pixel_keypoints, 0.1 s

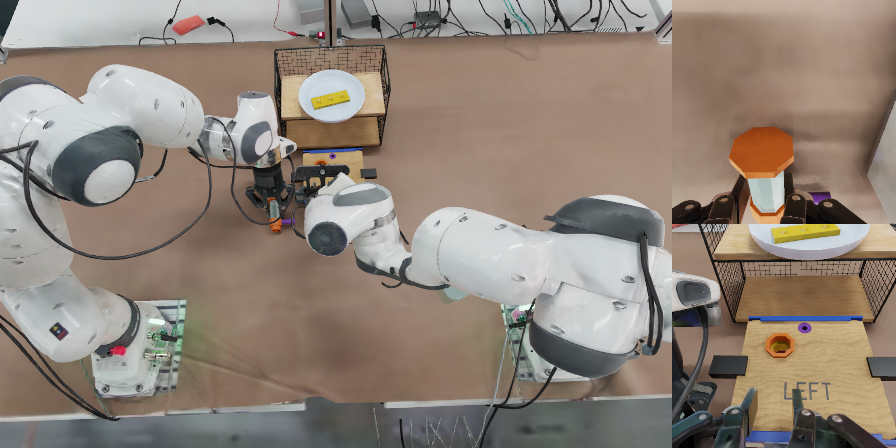R -35 -95 1041, -3 -35 93, 100 -5 1, 31. L -174 -32 1141, 3 75 66, 100 -7 3, 27. Camera 1055, -1 -40 -91

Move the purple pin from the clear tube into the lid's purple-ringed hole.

R487466500479446500495445500 L432425481442478482434479483
